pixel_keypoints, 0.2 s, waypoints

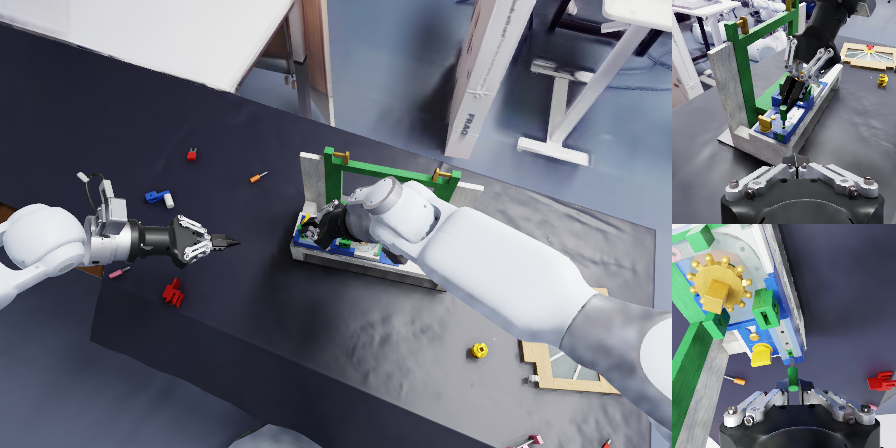R -67 9 830, -56 8 82, -46 80 -39, 11. L -186 36 782, 78 5 62, 29 86 -43, 0. Camera 898, 0 -44 -90

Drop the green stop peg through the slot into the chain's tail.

R502500502470501500465514505 L336526500402535500400521500
